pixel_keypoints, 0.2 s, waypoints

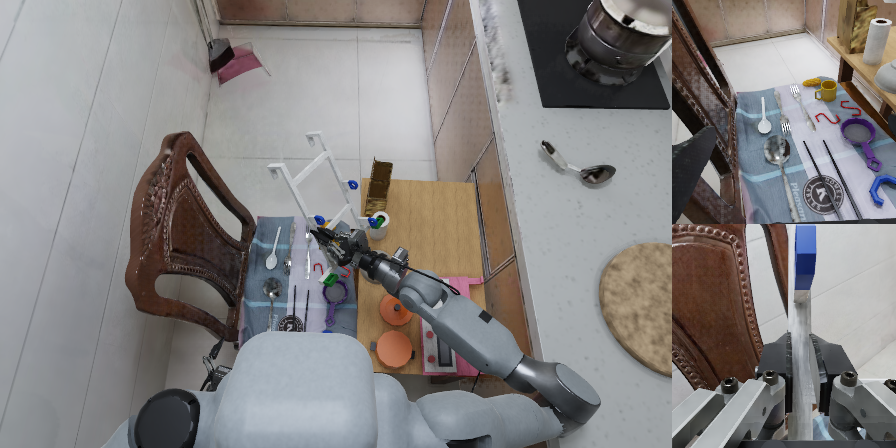R -52 17 1073, -83 -46 33, 56 -62 55, 14. L -227 293 1061, 24 -66 71, 97 24 -10, 100. Camera 1420, 1 -41 -91

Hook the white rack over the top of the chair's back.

R509546498466518493470509486 L389742500432685500387666500
